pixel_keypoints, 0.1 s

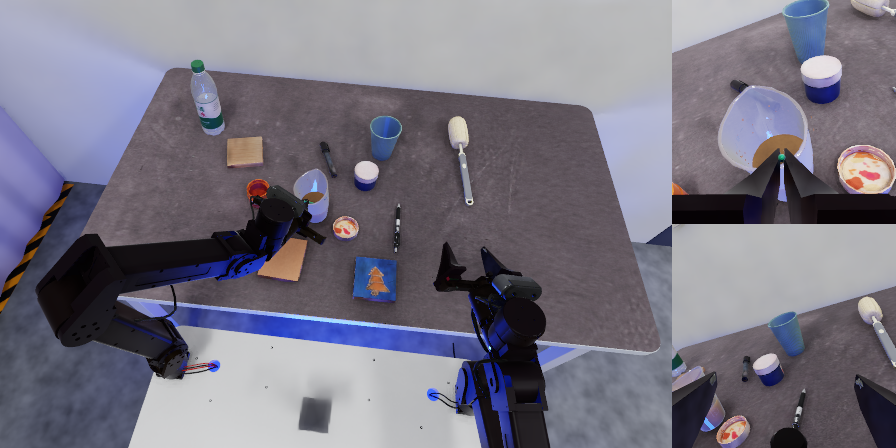R 245 51 761, -17 -80 58, 90 12 42, 91. L -69 -44 894, 38 -48 79, 84 53 -9, 3. Camera 879, 3 -53 -85

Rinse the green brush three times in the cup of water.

L443511501480481499459462503
